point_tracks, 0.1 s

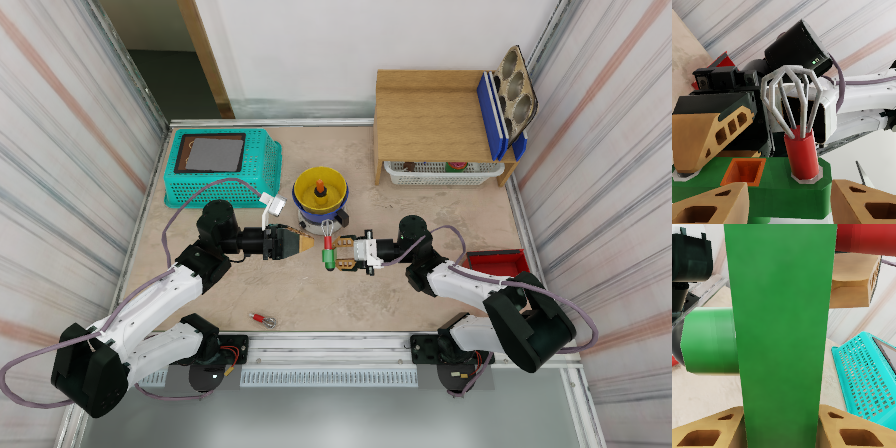R -3 67 840, -100 4 7, -4 -100 2, 25. L -58 38 772, 100 2 6, 6 7 -100, 34. Camera 960, -1 -48 -88
0: (387.6, 251.1, 0.832)
1: (335.2, 262.8, 0.840)
2: (334.4, 243.3, 0.841)
10: (250.8, 240.9, 0.765)
11: (308.4, 243.5, 0.745)
12: (308.7, 240.5, 0.799)

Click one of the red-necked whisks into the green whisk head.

0: (388.3, 252.3, 0.827)
1: (335.5, 258.6, 0.837)
2: (335.3, 249.9, 0.841)
10: (248.9, 241.6, 0.756)
11: (307.5, 249.5, 0.745)
12: (306.9, 240.1, 0.796)
